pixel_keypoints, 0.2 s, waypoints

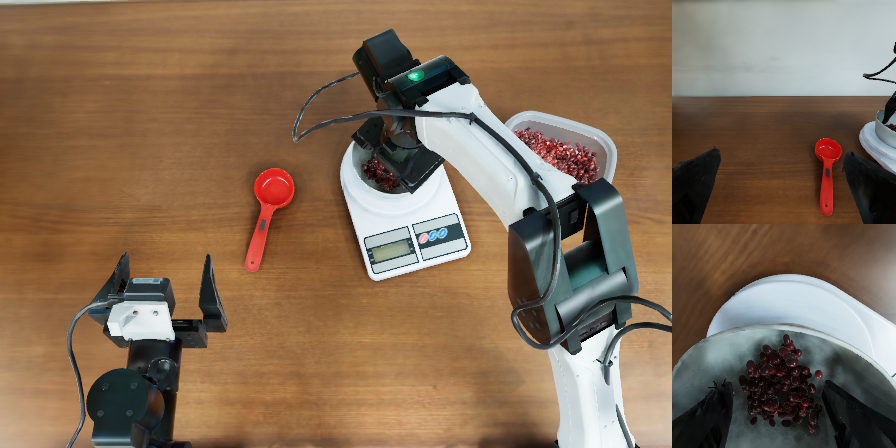R 78 -90 921, -6 20 98, 71 70 -10, 59. L -197 48 756, 0 -90 44, 100 -1 -2, 95. Camera 904, -2 -34 -94

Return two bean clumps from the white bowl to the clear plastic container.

R569369505538385504575439504 L320715500381561500283563500
